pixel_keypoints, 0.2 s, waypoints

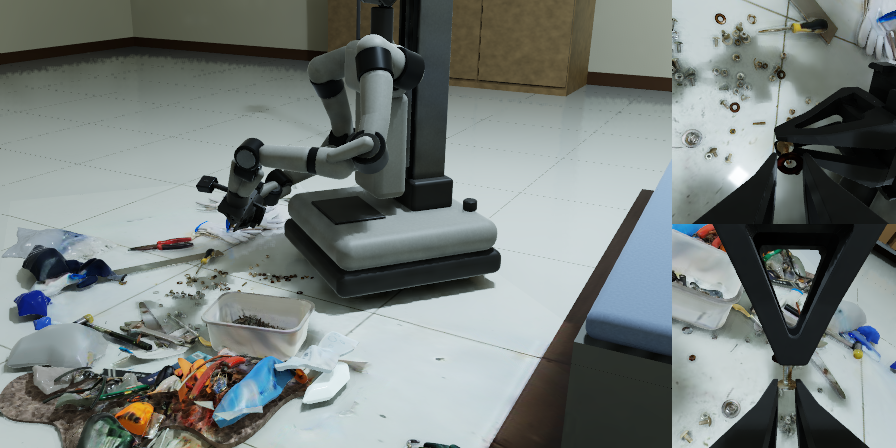R -274 7 1994, -33 57 -75, -89 -46 4, 11. L -268 -14 1963, -22 54 81, 38 -72 58, 16. Base. Camera 879, 0 -94 -34

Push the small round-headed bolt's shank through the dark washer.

R417466500401506499395500499 L404453500401487499397497501 B500500500
